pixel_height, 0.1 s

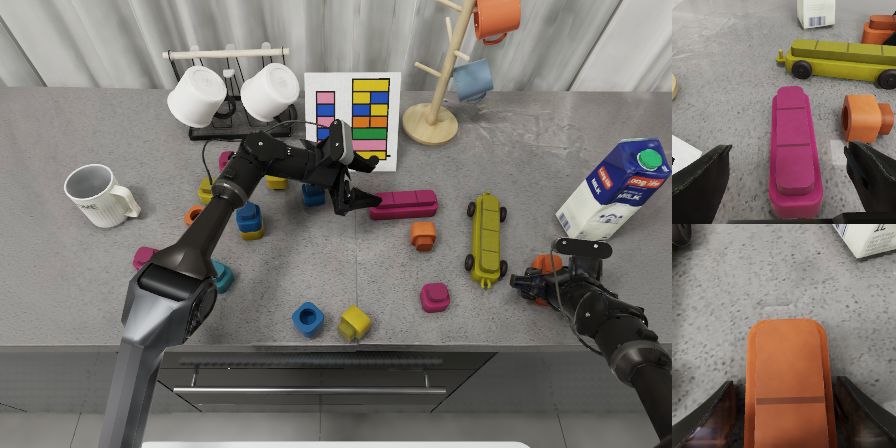R 385 680 330, 14 77 63, 98 -1 -21, 63. L 72 612 489, 90 42 9, 8 4 -100, 65. Camera 697, 1 84 55, 100 -1 0

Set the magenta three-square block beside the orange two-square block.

R553277035499499500501 L375196045496499500499
